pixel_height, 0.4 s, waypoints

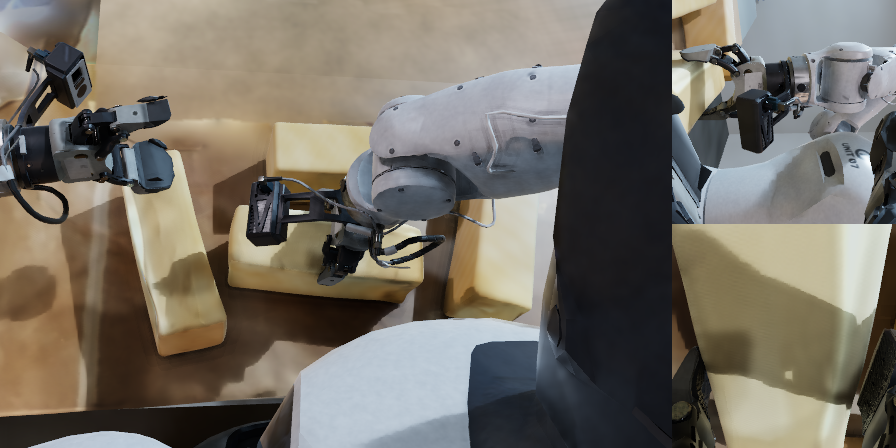R 141 763 311, -17 99 1, 4 -1 100, 93. L -51 623 360, 97 0 25, 0 -100 0, 103. Camera 847, 18 90 40, 98 -20 0

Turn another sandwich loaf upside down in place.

R326249074500501500459 L170139223500500500501
